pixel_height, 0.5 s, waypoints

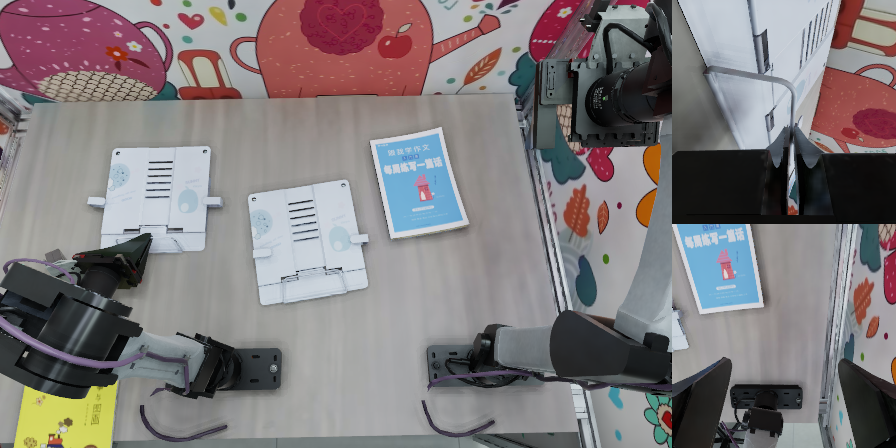R 302 491 304, -1 88 48, 100 0 2, 87. L -371 764 253, 6 42 90, -3 -90 42, 3. Camera 810, -1 94 35, 100 1 0

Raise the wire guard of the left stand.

R565138319 L139238050503500504497
